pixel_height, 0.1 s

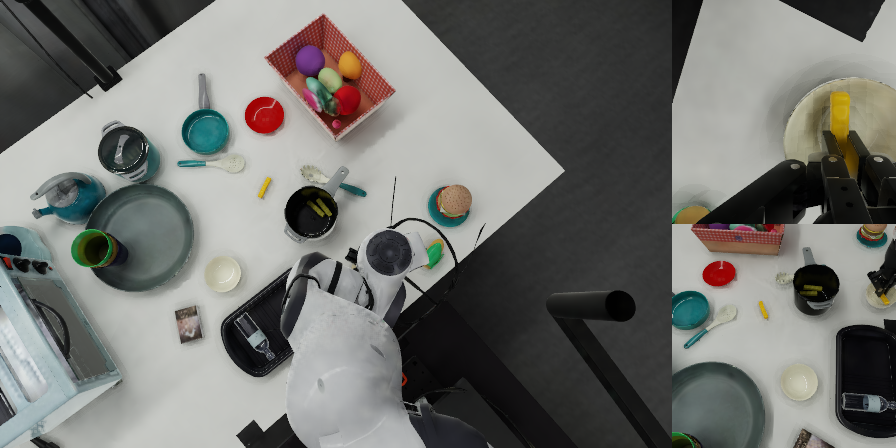R 82 987 75, 1 100 0, -90 1 44, 11. Camera 1021, 0 98 18, 100 0 0

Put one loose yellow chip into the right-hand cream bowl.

R372270035500500500514
